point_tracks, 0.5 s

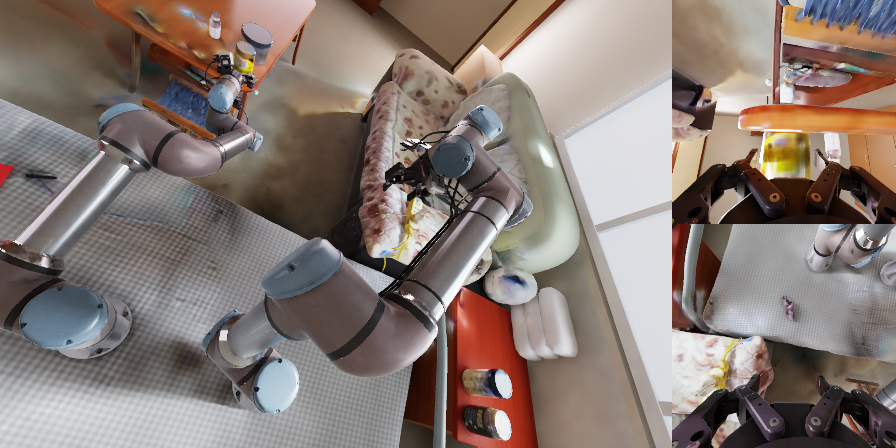R 183 -94 807, -45 41 80, -89 -30 -35, 87. L -404 -666 1124, 2 -75 66, -89 -32 -34, 87. Camera 801, 45 -41 -79
0: (423.7, 171.4, 0.711)
1: (409.4, 199.3, 0.826)
2: (381.2, 187.3, 0.788)
10: (233.9, 79.3, 1.045)
11: (228.8, 61.8, 1.106)
12: (254.0, 74.7, 1.142)

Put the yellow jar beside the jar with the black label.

0: (423.7, 171.4, 0.711)
1: (409.5, 199.3, 0.826)
2: (381.2, 187.3, 0.788)
10: (235.9, 76.8, 1.063)
11: (230.8, 59.7, 1.124)
12: (255.6, 72.6, 1.161)
